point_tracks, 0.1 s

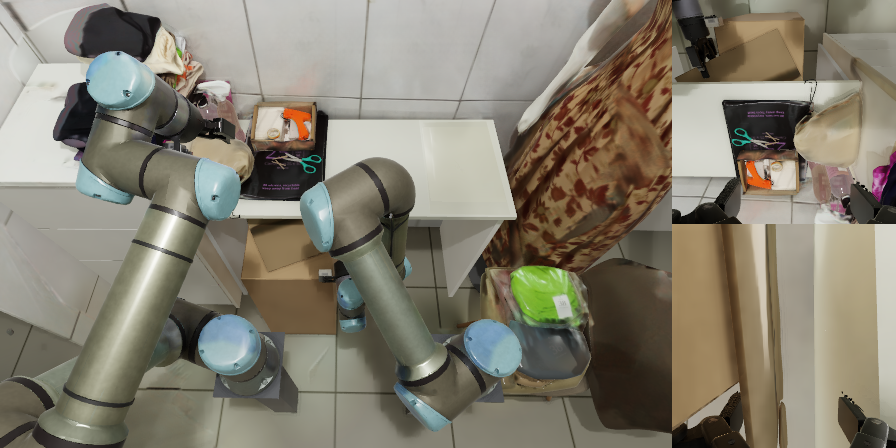R 18 26 1299, -10 -84 53, 0 -53 -85, 77. L -268 -179 828, 5 2 100, -100 -2 5, 88. Camera 1045, -2 -51 -86
0: (345.8, 265.1, 1.235)
1: (341.3, 239.5, 1.340)
2: (341.5, 224.1, 1.257)
10: (181.5, 121.8, 0.708)
11: (181.4, 137.7, 0.831)
12: (232.3, 138.3, 0.825)

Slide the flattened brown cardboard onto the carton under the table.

0: (346.0, 266.6, 1.232)
1: (341.5, 240.6, 1.336)
2: (341.8, 225.5, 1.253)
